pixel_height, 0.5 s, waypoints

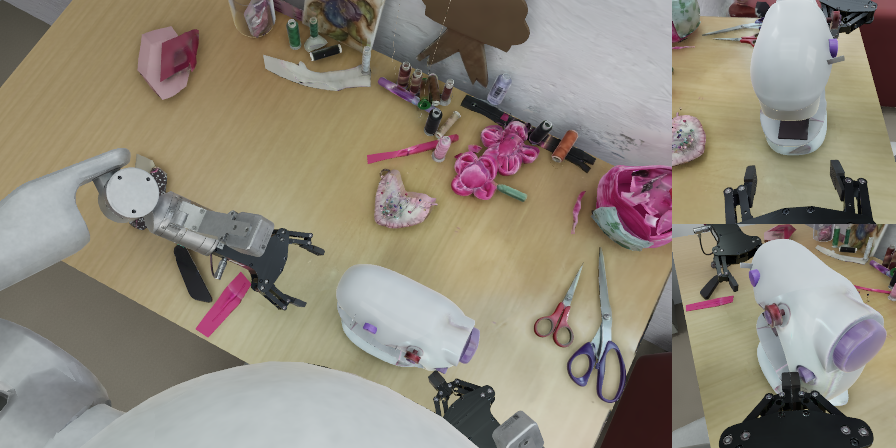R 133 802 12, -58 34 74, 79 0 62, 0. L -44 810 154, 82 50 -28, -32 0 -95, 69. Camera 905, 0 96 27, 100 0 0

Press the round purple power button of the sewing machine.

R445404111500501499551 L304275095500500500501
